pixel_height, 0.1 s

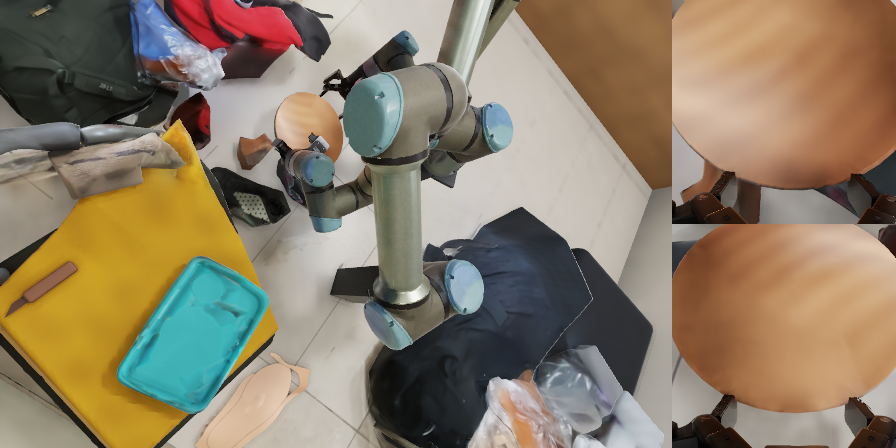R 518 1131 556, -40 85 -34, -81 -16 57, 87. L 383 1121 366, 9 93 36, 79 16 -59, 88. Camera 1247, 43 89 14, 90 -43 0

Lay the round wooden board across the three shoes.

R328109117499500501501 L289159125500500499500
